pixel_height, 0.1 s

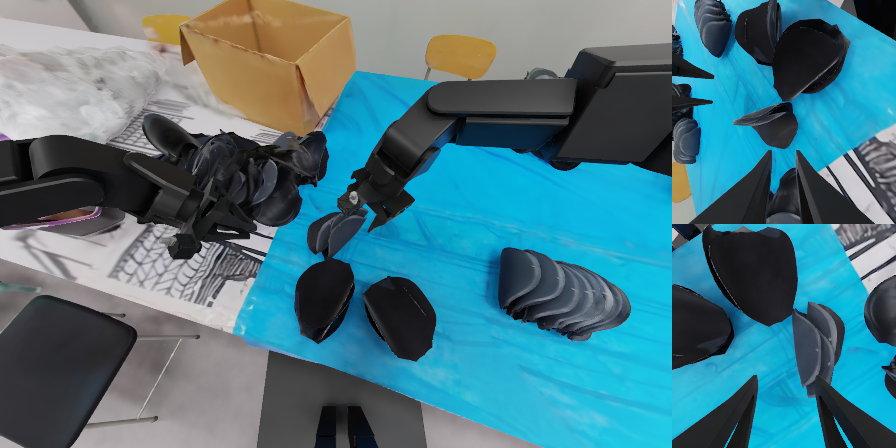R 56 384 232, -30 94 -16, -64 -8 76, 48. L -161 365 195, 69 72 -6, -66 61 -44, 20. Base. Camera 569, 0 87 50, 100 0 0

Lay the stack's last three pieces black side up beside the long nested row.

R363207181492503498501 L247230204500500500501 B500500500
